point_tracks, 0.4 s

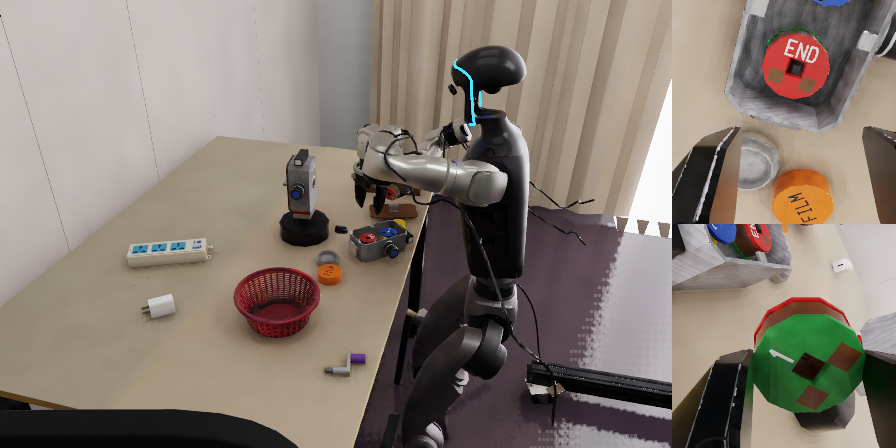R 150 -90 1440, -59 62 -52, -51 -78 -36, 39. L 77 -40 1300, 1 85 53, 71 37 -60, 46. Camera 756, 0 -86 -51
0: (418.7, 162.1, 1.502)
1: (400.0, 197.8, 1.451)
2: (389.1, 179.2, 1.430)
10: (370.6, 159.3, 1.237)
11: (380.1, 211.7, 1.280)
12: (358.9, 201.7, 1.320)

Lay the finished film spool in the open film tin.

0: (419.3, 162.6, 1.503)
1: (397.2, 192.5, 1.445)
2: (393.5, 186.2, 1.438)
10: (370.7, 167.8, 1.250)
11: (381.0, 219.0, 1.295)
12: (357.5, 210.9, 1.328)
